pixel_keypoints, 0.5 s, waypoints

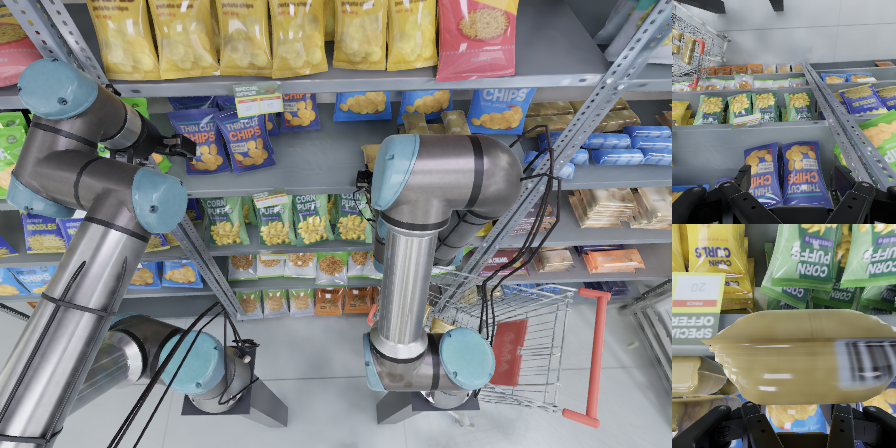R 123 -168 1088, -4 -59 81, -100 3 -3, 60. L -346 -140 757, 1 9 100, -100 -1 1, 88. Camera 877, 1 -53 -85

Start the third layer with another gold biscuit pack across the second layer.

R547449504552418504529419504
